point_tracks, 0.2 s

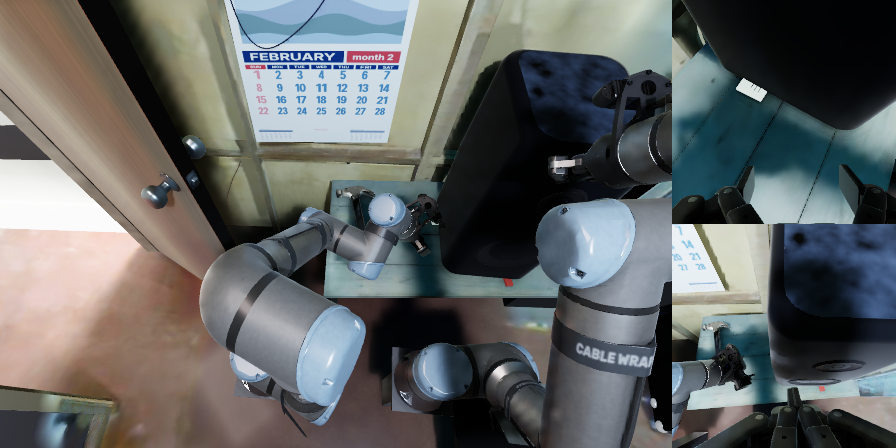R 374 -80 606, 1 4 100, 100 5 -1, 0. L 237 39 1074, 42 23 88, 46 78 -42, 78. Camera 1078, 2 -48 -88
0: (617.1, 160.4, 0.486)
1: (555.9, 175.6, 0.606)
2: (568.2, 176.2, 0.606)
10: (406.8, 228.2, 0.969)
11: (426.2, 250.7, 1.054)
12: (407.7, 224.3, 1.095)

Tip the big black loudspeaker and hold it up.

0: (622.3, 165.7, 0.501)
1: (561.6, 178.8, 0.621)
2: (573.6, 179.5, 0.621)
10: (407.2, 224.9, 0.984)
11: (426.7, 248.0, 1.067)
12: (409.9, 221.4, 1.109)
